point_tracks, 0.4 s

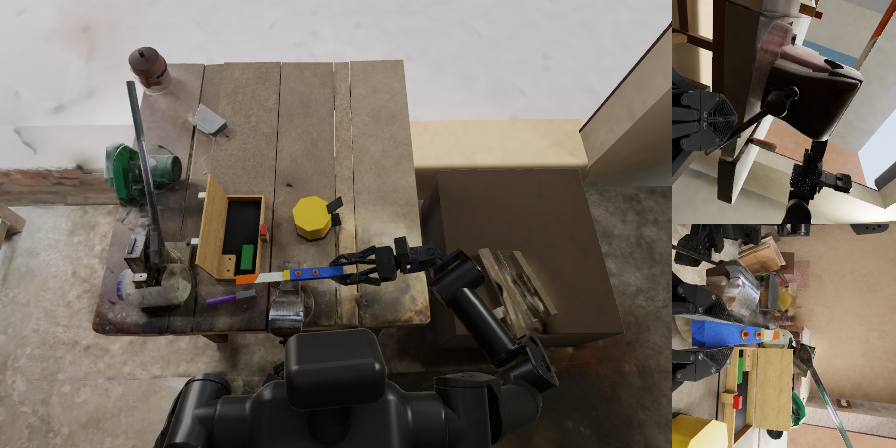R -4 124 1121, -98 15 15, -8 -91 40, 28. L -82 339 1205, 52 -81 27, 78 33 -53, 0. Camera 1265, 0 -41 -91
0: (380.1, 265.0, 1.103)
1: (335.3, 280.0, 1.111)
2: (333.9, 262.6, 1.130)
10: (283.1, 383.3, 1.172)
11: (309.4, 346.2, 1.199)
12: (304.1, 342.8, 1.210)

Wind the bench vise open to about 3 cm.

0: (380.1, 265.0, 1.103)
1: (334.9, 274.9, 1.116)
2: (334.3, 267.6, 1.124)
10: (300.3, 381.4, 1.111)
11: (326.9, 342.1, 1.127)
12: (320.7, 338.2, 1.135)
